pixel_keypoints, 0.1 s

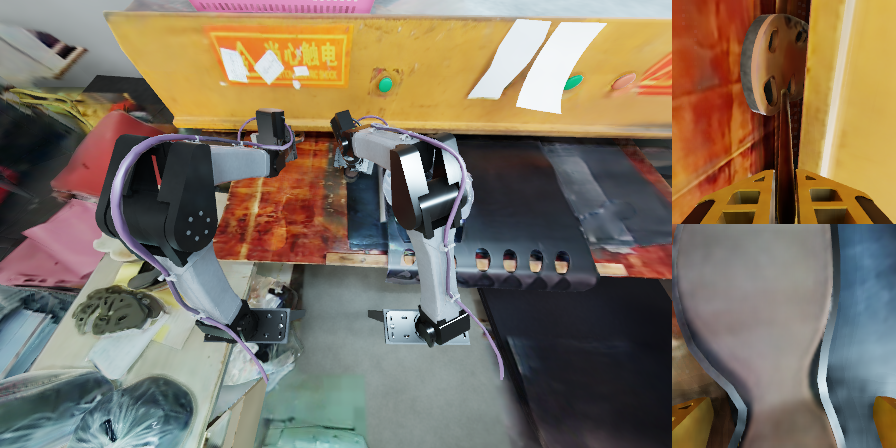R 70 -219 699, 16 -9 98, 96 23 -14, 83. L -159 -284 626, -1 -59 80, -3 -80 -59, 7. Camera 704, 0 -40 -92

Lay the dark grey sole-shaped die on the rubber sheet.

R514398502502404501532414502 L445388500452369505453378495
